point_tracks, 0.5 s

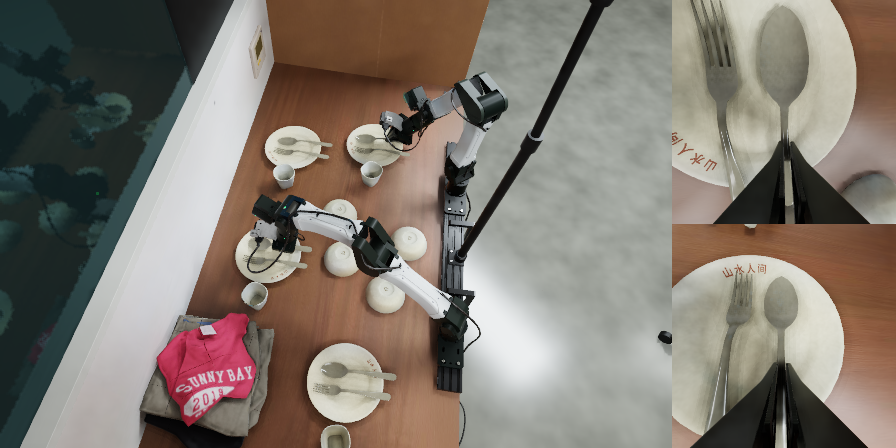R 192 -309 1621, -60 26 76, 14 -90 42, 11. L -159 65 1386, -15 40 90, 15 -89 42, 10. Camera 1252, 0 -53 -85
0: (413.1, 124.6, 1.531)
1: (388.6, 142.3, 1.615)
2: (389.3, 135.4, 1.628)
10: (286.6, 230.1, 1.278)
11: (285.5, 240.7, 1.392)
12: (283.6, 249.5, 1.380)

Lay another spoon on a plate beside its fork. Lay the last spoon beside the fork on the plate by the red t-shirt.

0: (413.3, 124.3, 1.529)
1: (388.8, 140.7, 1.615)
2: (389.3, 136.2, 1.624)
10: (286.3, 229.5, 1.276)
11: (284.8, 241.9, 1.389)
12: (283.6, 247.8, 1.380)
